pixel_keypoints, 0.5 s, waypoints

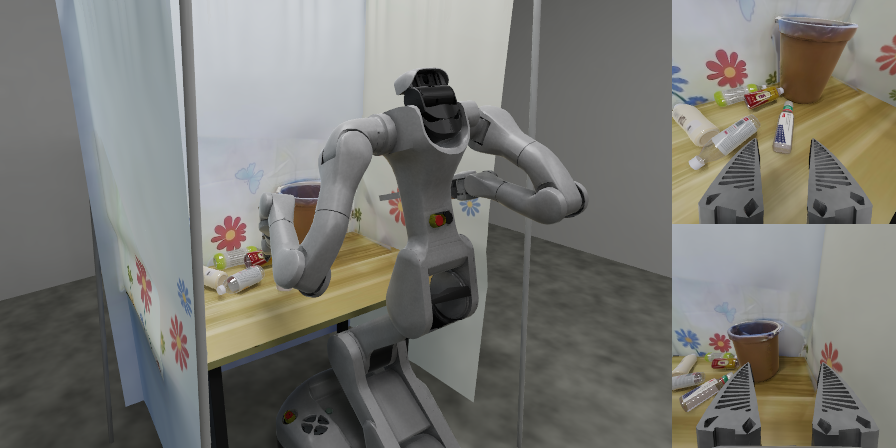R 213 -104 1774, -54 4 84, 82 -19 53, 119. L -178 111 1658, -1 40 92, 100 -7 4, 90. Base. Camera 820, 0 -94 -34

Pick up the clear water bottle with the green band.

L444553560466576548434574557 B500500500
